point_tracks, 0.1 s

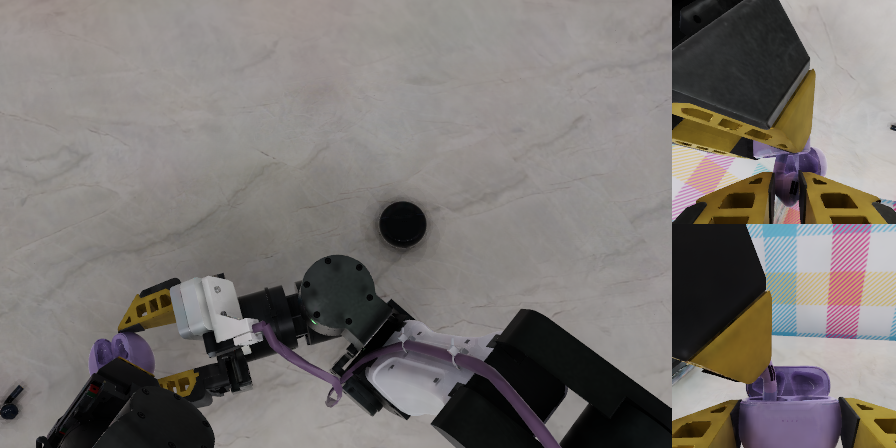R -168 114 656, -96 25 -14, -28 -92 28, 49. L -176 130 621, -14 -35 93, -59 78 20, 12. Camera 780, 0 -29 -96
0: (275.3, 321.0, 0.673)
1: (146.1, 398.4, 0.647)
2: (129.4, 319.6, 0.666)
10: (94.5, 485.6, 0.510)
11: (105.4, 401.7, 0.625)
12: (127.1, 372.0, 0.618)

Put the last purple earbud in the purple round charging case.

0: (275.3, 321.0, 0.673)
1: (141.0, 374.3, 0.652)
2: (134.3, 342.8, 0.660)
10: (91.5, 480.3, 0.508)
11: (116.4, 389.4, 0.622)
12: (129.0, 371.0, 0.617)
